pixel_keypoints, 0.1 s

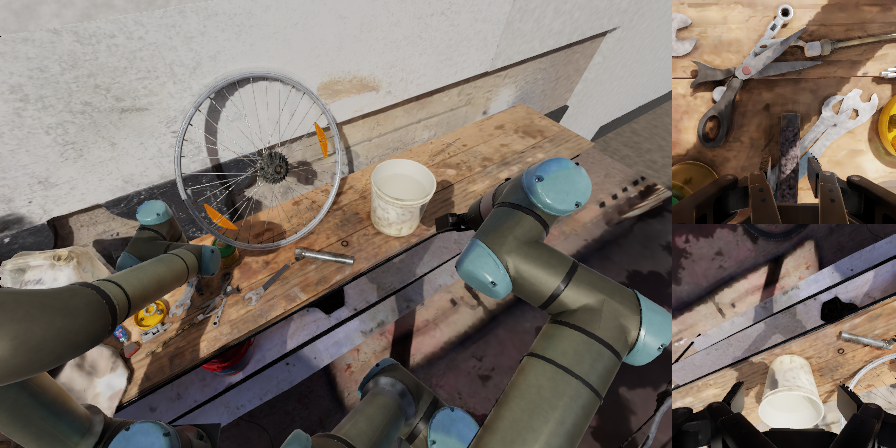R 277 9 722, -2 18 98, -100 4 -3, 87. L -460 168 1060, -1 64 77, -86 39 -33, 39. Camera 980, 1 -63 -77

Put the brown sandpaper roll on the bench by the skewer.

L348552516353587516368577513
